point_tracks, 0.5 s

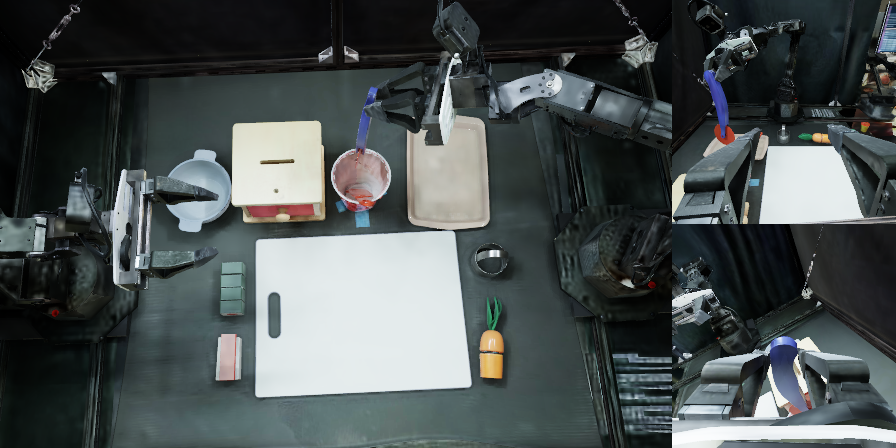R 52 -164 730, -93 -5 37, 28 -75 60, 25. L -158 1 687, 99 -9 -7, 6 94 -34, 63. Camera 967, -1 -28 -96
0: (466.5, 97.9, 0.685)
1: (371.2, 111.5, 0.717)
2: (379.2, 91.0, 0.744)
10: (117.9, 232.7, 0.695)
11: (209.5, 256.2, 0.672)
12: (210.9, 194.3, 0.701)

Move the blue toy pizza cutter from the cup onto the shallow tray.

0: (479.8, 83.3, 0.712)
1: (392.1, 69.3, 0.750)
2: (398.0, 63.4, 0.763)
10: (118.0, 232.8, 0.695)
11: (209.6, 256.1, 0.672)
12: (211.0, 194.2, 0.701)
